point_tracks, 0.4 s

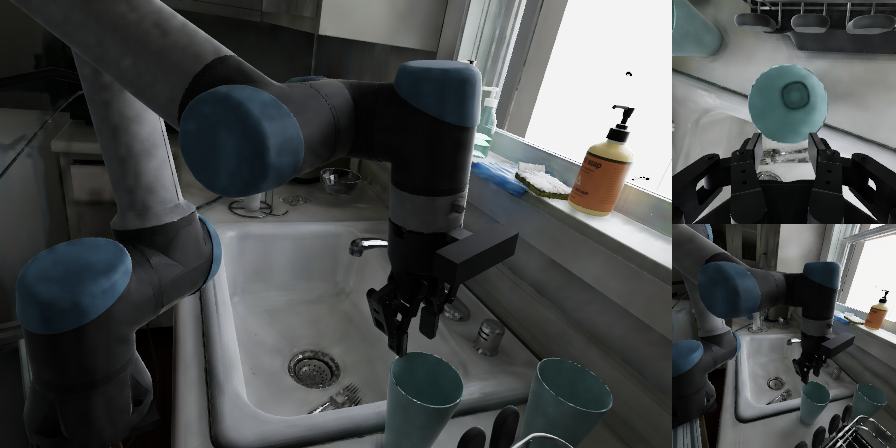R 93 130 507, 1 89 46, -80 28 -53, 42. Camera 490, 14 -90 -42
0: (422.6, 246.4, 0.452)
1: (431.6, 322.3, 0.524)
2: (394.9, 344.0, 0.491)

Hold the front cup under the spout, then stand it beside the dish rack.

0: (419.6, 272.5, 0.421)
1: (428.9, 354.0, 0.488)
2: (381.5, 369.1, 0.465)
